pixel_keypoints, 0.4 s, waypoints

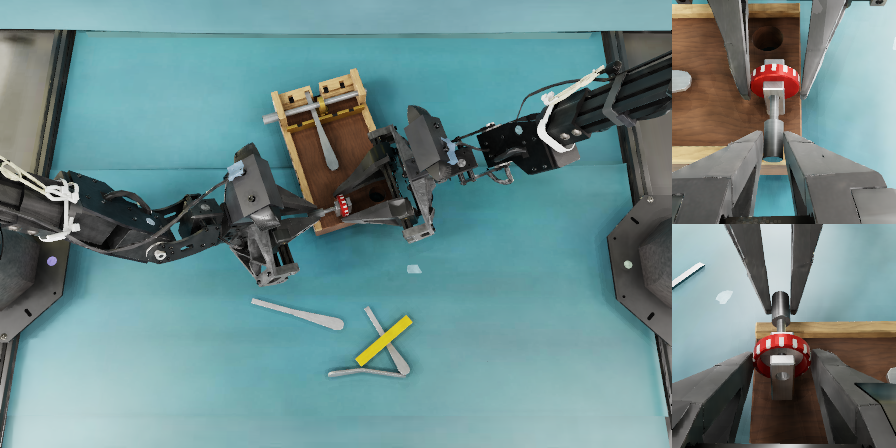R 14 -25 672, -92 35 20, -29 -92 27, 28. L -33 -13 658, 78 -11 62, 34 90 -26, 10. Camera 685, 0 -28 -96

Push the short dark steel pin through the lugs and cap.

R594423500513482505508462494 L402496499486492501480472497
